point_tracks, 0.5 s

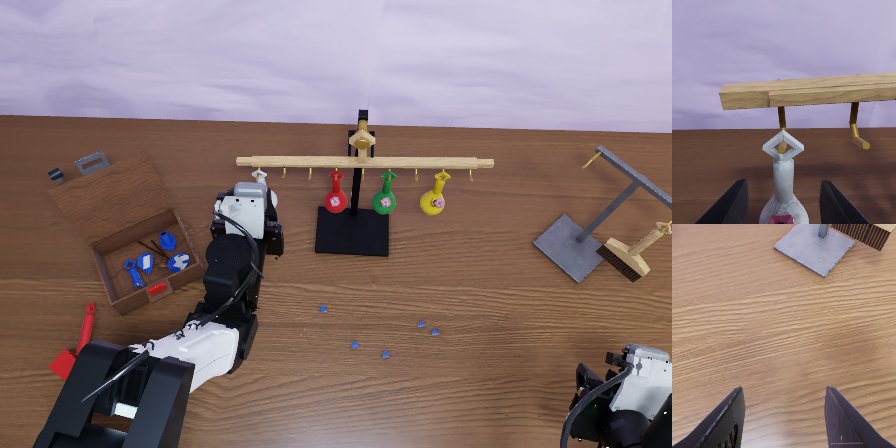R 347 203 654, 15 -38 91, 98 19 -8, 38. L -126 -44 776, 5 -81 58, 100 6 0, 38. Camera 849, 2 -47 -88
0: (632.8, 447.4, 0.544)
1: (574.5, 371.4, 0.656)
2: (618.7, 380.7, 0.651)
10: (244.2, 260.7, 0.706)
11: (274.4, 197.0, 0.776)
12: (238.2, 194.9, 0.776)

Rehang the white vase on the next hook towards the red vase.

0: (632.7, 447.4, 0.544)
1: (574.4, 371.4, 0.656)
2: (618.9, 380.7, 0.651)
10: (247.5, 242.4, 0.722)
11: (276.4, 181.3, 0.792)
12: (240.5, 179.5, 0.792)
